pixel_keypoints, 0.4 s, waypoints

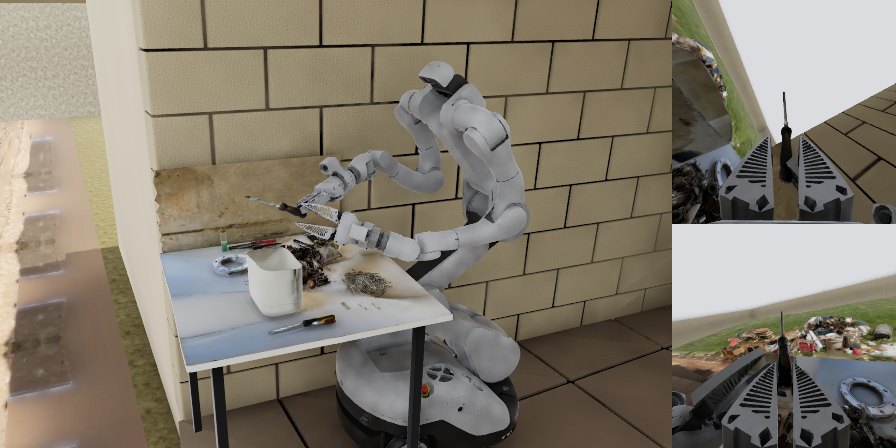R -111 -47 1849, -63 46 -62, -72 -5 69, 25. L -101 -28 1794, -95 -32 -2, 32 -95 2, 50. Camera 827, 0 -94 -34

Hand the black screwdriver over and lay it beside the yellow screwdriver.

R489453500467478505463478495 L488497496455464498448493500
